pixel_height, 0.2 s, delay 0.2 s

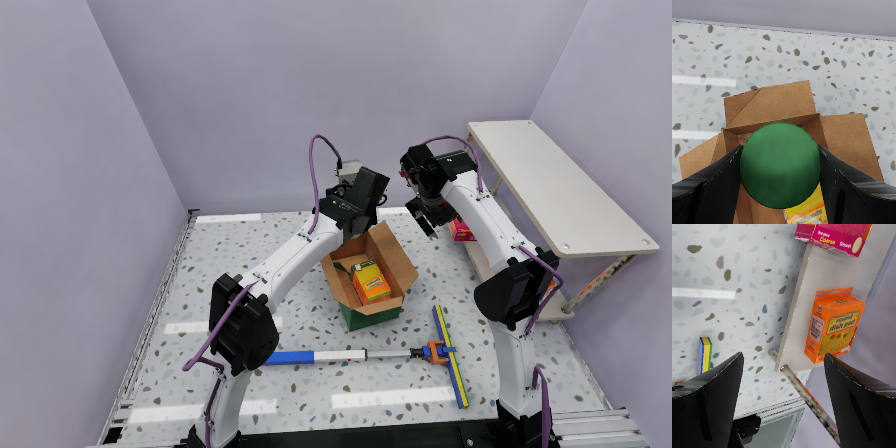R 284 578 536, 37 84 40, 82 -50 28, 66. L 36 565 562, -6 53 84, 99 -9 13, 60. Camera 812, 0 73 69, 100 0 0

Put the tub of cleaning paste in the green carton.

R447226234 L352214246502484507459
